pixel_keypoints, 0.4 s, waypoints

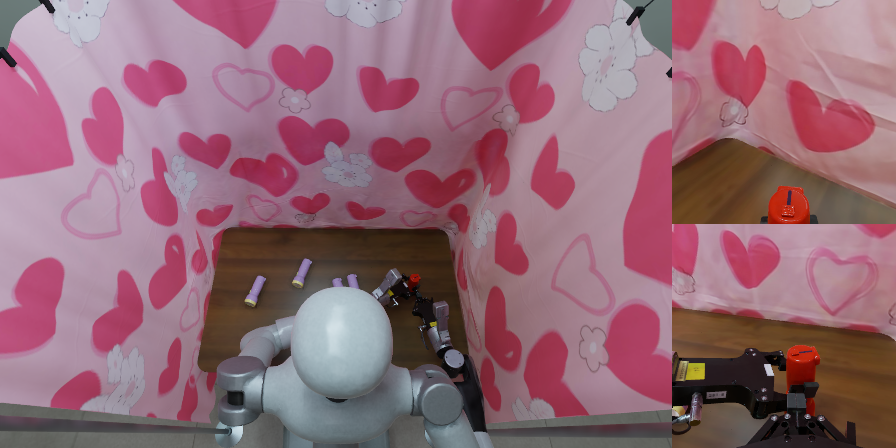R 294 257 1266, -23 -68 70, 97 -19 13, 0. L 285 219 1327, 83 -26 49, 52 69 -50, 37. Camera 1364, 0 -51 -86

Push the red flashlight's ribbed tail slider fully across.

R597649501580608504586606504 L556611508584602510576586504
